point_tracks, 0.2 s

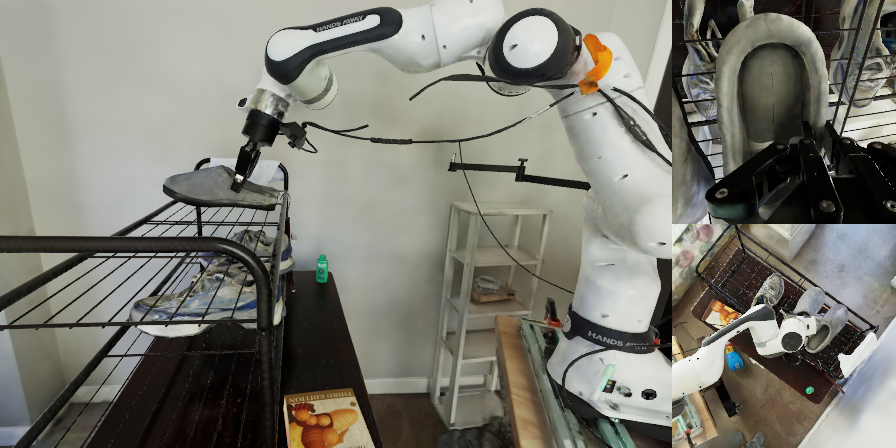R -224 -84 740, -38 93 0, 14 6 -99, 15. Camera 510, 5 -96 -27
0: (257.5, 138.1, 0.740)
1: (238.6, 187.3, 0.757)
2: (236.2, 186.4, 0.723)

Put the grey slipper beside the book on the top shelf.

0: (253.7, 142.8, 0.743)
1: (235.5, 191.8, 0.756)
2: (233.8, 191.6, 0.737)
